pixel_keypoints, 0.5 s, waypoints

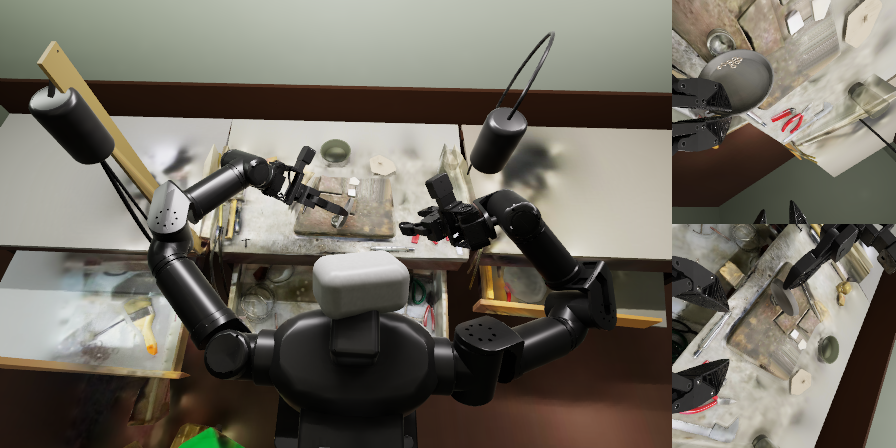R 209 -14 1056, -35 -10 93, 84 -48 26, 58. L 25 -33 1166, 80 35 48, 45 19 -88, 4. Camera 1151, -1 -50 -87

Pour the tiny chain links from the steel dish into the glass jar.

R599499500562504499586482501 L471462507506483503504482496
